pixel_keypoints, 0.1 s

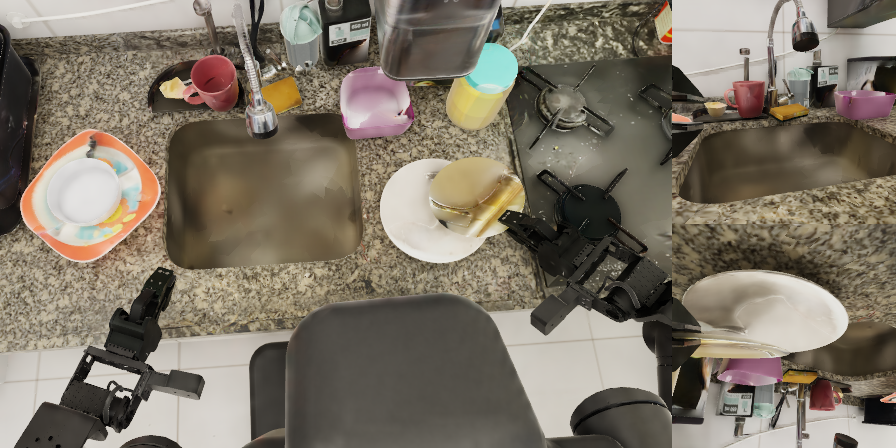R 294 -7 901, -64 -49 59, -29 -56 -78, 3. L -282 89 868, 27 -81 52, -9 51 85, 14. Camera 957, 0 -31 -95

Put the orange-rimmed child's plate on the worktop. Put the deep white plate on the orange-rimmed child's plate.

R704546515642502512640493517 L269690516296591514289577508
